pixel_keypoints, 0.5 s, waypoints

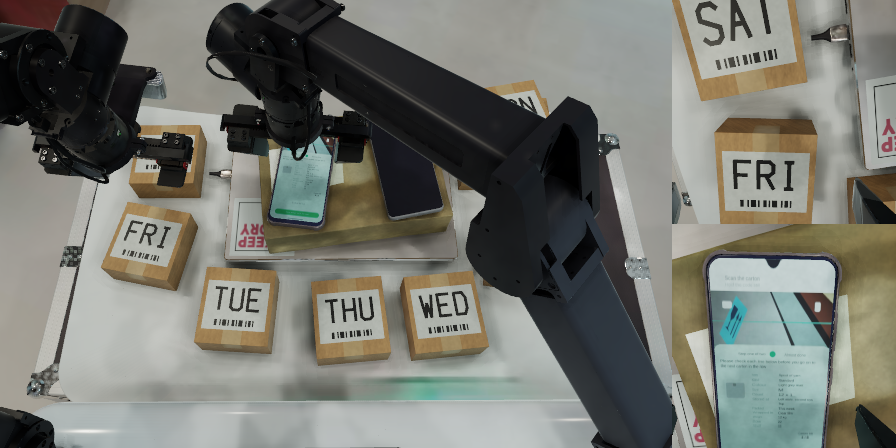R -45 -90 681, 1 25 97, 99 10 -4, 88. L -240 -60 648, 3 25 97, 99 11 -6, 87. Camera 704, 0 -42 -91

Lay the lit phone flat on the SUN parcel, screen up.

R461363555427413546510426545 L259367500350433500262420500
